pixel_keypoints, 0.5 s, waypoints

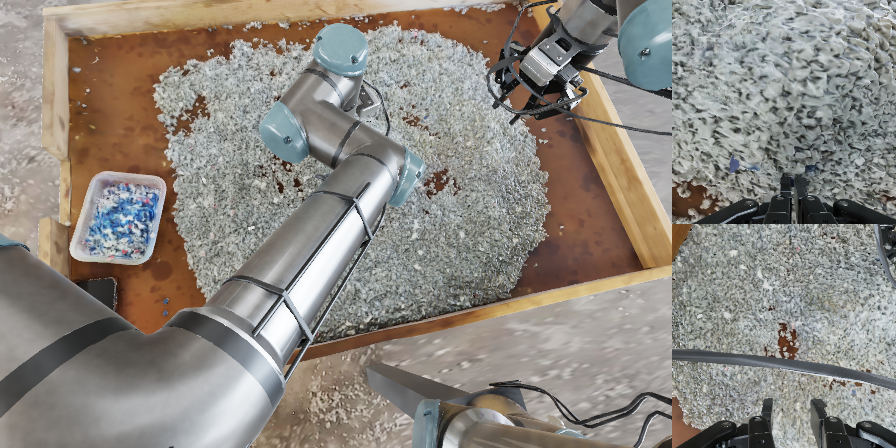R 296 -197 598, -9 30 95, -65 -74 18, 34. L -20 -145 768, -9 31 95, 47 85 -23, 7. Camera 730, 9 -31 -95

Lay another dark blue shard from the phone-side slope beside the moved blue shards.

R720250499682343501661314499 L463380409466432424462420423
